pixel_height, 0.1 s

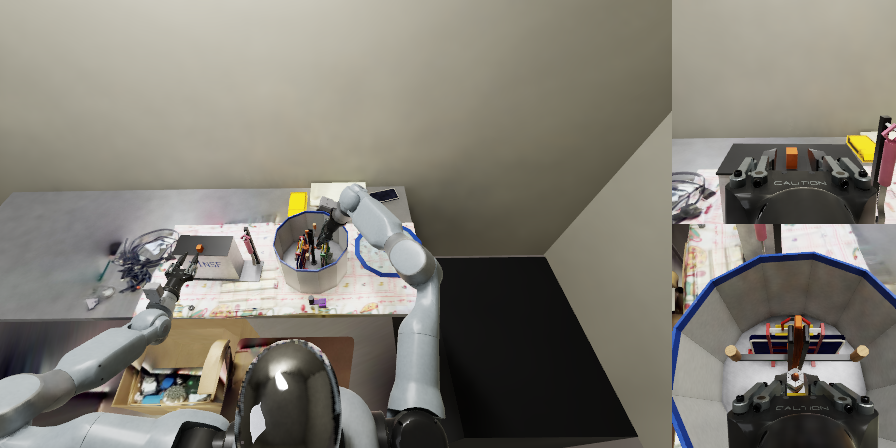R -87 1000 732, -46 89 6, 13 0 99, 21. L -534 924 627, 4 20 98, 100 0 -4, 39. Camera 1164, -1 77 64, 100 2 0

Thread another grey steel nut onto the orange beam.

R318242164500500500479 L192255240500500500501
